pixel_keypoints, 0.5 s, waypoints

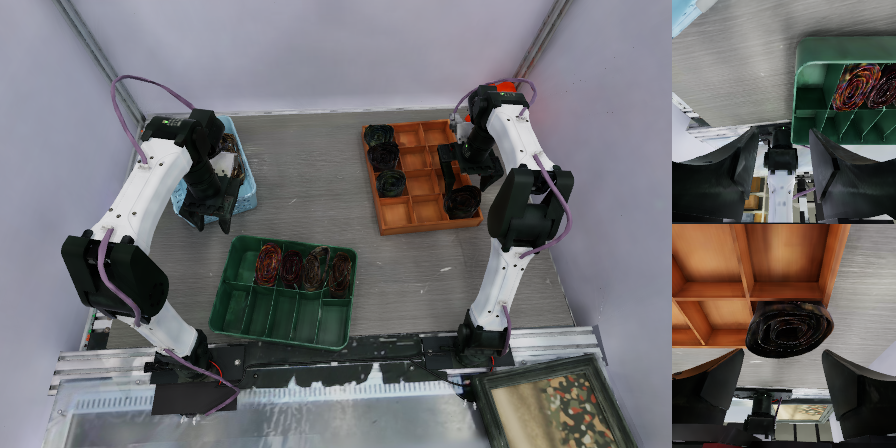R 330 -95 918, -1 44 90, 99 -10 6, 87. L -266 3 783, -1 48 88, 99 12 -5, 52. Camera 873, 1 -46 -89

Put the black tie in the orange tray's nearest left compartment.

R646409504607456501651450502 L361457500396505500362499500
